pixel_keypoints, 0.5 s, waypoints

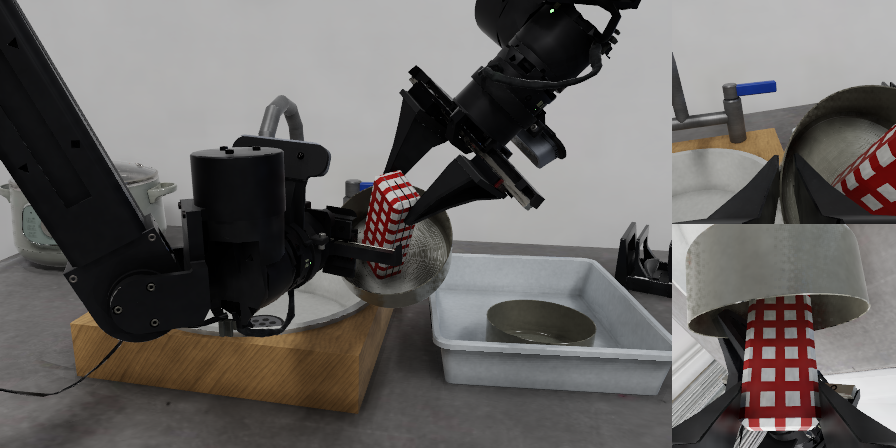R 58 -24 487, -66 67 34, 42 70 -58, 42. L 4 0 553, 41 -21 89, 91 16 -38, 8. Camera 311, 0 -97 -26

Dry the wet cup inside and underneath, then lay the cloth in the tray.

R701298428594455452606480503 L446540496517494498498490493
